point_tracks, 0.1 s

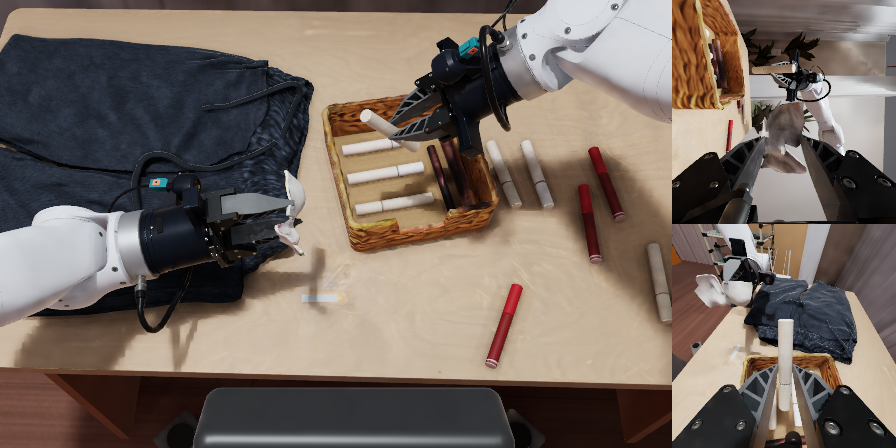R 70 -110 845, -76 33 55, -11 -91 39, 14. L -50 -5 787, 98 -18 -5, -13 -47 -88, 38. Camera 851, -1 -48 -88
0: (487.7, 83.4, 0.778)
1: (398.6, 141.8, 0.838)
2: (394.3, 116.5, 0.851)
10: (181.0, 238.9, 0.793)
11: (284.2, 205.7, 0.762)
12: (294.2, 231.3, 0.813)

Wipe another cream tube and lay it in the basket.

0: (470.6, 76.8, 0.793)
1: (393.0, 132.8, 0.869)
2: (390.6, 118.1, 0.876)
10: (182.8, 245.3, 0.804)
11: (287.5, 220.6, 0.789)
12: (291.1, 229.2, 0.806)
